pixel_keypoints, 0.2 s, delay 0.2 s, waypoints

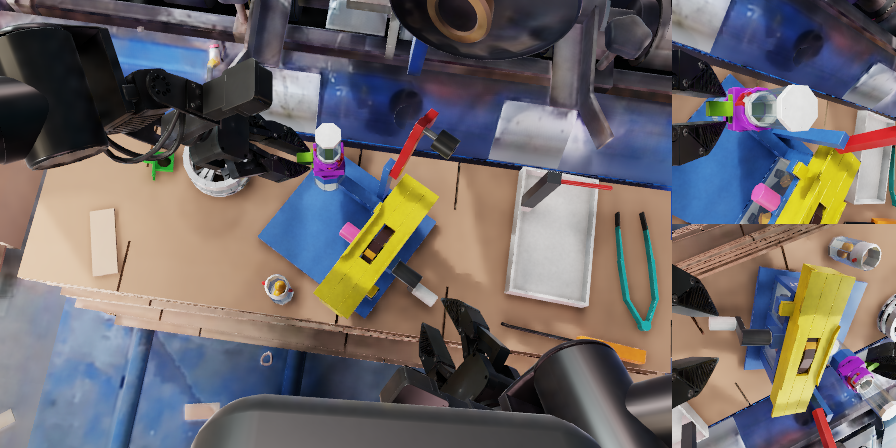R 132 119 719, -12 -45 88, 52 -79 -33, 37. L -54 -89 801, 64 17 75, 4 97 -25, 22. Camera 773, 0 -25 -97

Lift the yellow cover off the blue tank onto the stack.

R637744500591670501620615499 L395369499464452491462359506
